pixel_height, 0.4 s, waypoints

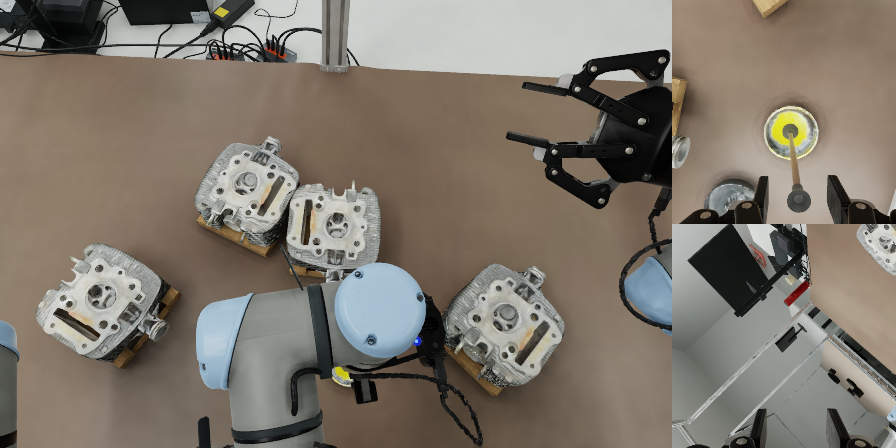R 189 328 259, -90 19 39, -16 70 -70, 44. L 44 665 77, 0 100 0, 16 0 -99, 44. Camera 846, 3 92 40, 100 -3 0

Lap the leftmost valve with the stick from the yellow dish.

R526113518500500500501 L352354175500500500499
